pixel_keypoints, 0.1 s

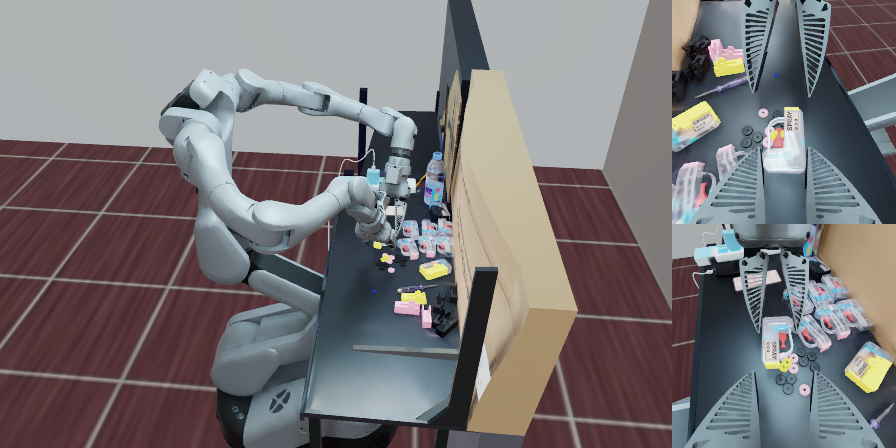R 138 64 1934, 21 38 90, 93 20 -30, 74. L 165 20 2029, -18 98 2, -96 -18 23, 57. Camera 1239, 0 -83 -56

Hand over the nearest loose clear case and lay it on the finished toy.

R539509500529526501560536499 L563454489550507487560511491
